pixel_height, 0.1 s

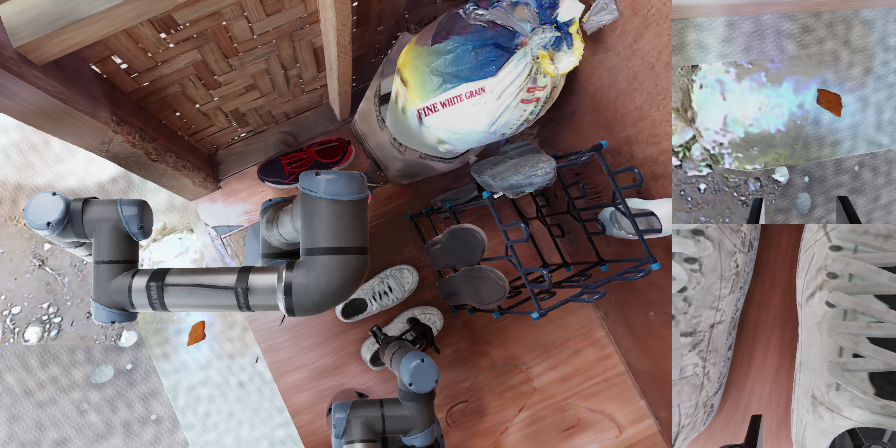R 123 1291 -218, -17 98 5, 62 15 -77, 44. L -501 1094 -1, -4 96 -26, 37 -23 -90, 43. Camera 1368, 0 100 7, 100 0 0

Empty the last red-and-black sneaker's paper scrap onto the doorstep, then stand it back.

R391349164500500500501 L119259274500500500501
